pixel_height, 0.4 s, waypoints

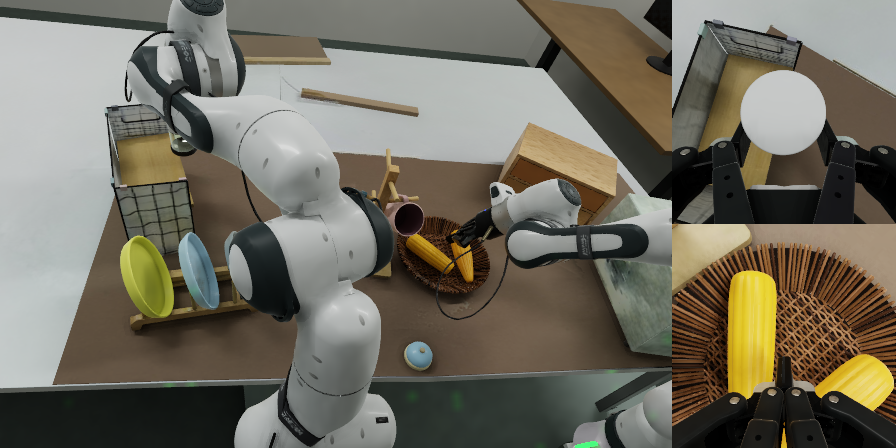R 480 872 781, -38 88 28, 60 0 80, 0. L -246 623 880, -28 86 43, 80 -4 60, 59. Camera 966, 14 74 66, 98 -18 0

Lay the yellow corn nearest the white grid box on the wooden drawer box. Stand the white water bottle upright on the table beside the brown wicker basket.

R448241094493501492543 L178098344500499500460
